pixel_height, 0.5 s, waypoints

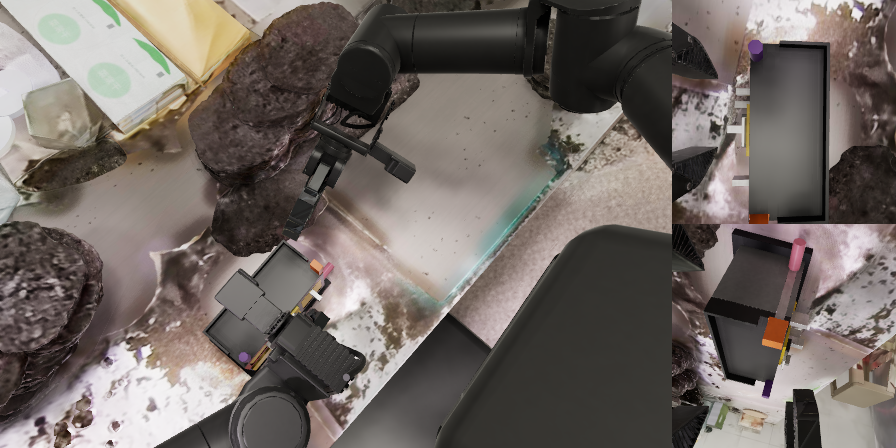R -72 777 235, -44 57 -69, -12 -80 -58, 108. L -66 788 68, -17 98 13, 62 0 78, 64. Camera 946, 0 95 31, 100 0 0

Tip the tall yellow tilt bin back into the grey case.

R292236169500500500501 L273372179500501500543
